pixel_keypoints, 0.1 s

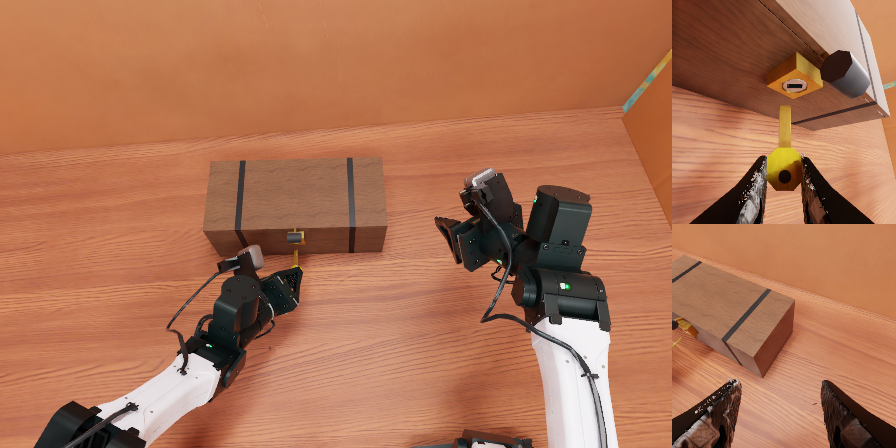R 188 -14 701, -42 -39 82, 86 -47 22, 50. L -82 96 848, 46 -46 76, 70 -34 -62, 25. Camera 909, -1 -43 -90

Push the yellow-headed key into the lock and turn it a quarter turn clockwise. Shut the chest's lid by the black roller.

R675536500602502501635473499 L418623505460565512453569494
